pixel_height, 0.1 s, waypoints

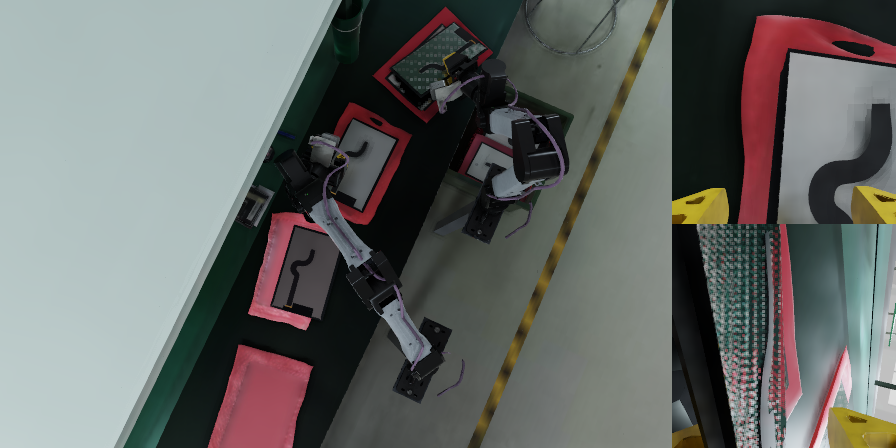R 296 1415 575, -50 47 72, -28 -88 38, 29. L -13 1415 334, 38 62 68, 92 -16 -36, 49. Camera 1486, 0 99 10, 100 0 0

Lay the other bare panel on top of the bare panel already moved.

R448075039477498485505 L336156053495503497501
